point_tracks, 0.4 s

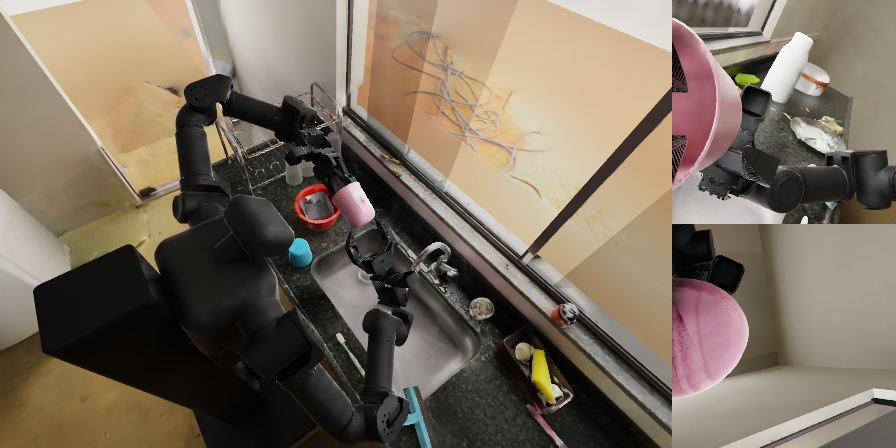R 71 -15 954, -39 -91 -12, 79 -40 47, 95. L 53 -52 948, 53 83 -18, -58 51 63, 31. Camera 1181, 0 -59 -81
0: (376.1, 256.3, 0.968)
1: (345.2, 226.7, 0.926)
2: (375.1, 211.2, 0.981)
10: (332.3, 172.3, 0.969)
11: (349.0, 210.8, 0.964)
12: (360.0, 201.0, 0.931)

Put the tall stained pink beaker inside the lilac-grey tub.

0: (376.8, 256.6, 0.963)
1: (345.9, 226.7, 0.921)
2: (375.9, 211.2, 0.976)
10: (331.4, 168.4, 0.962)
11: (343.8, 210.9, 0.971)
12: (363.8, 193.4, 0.912)
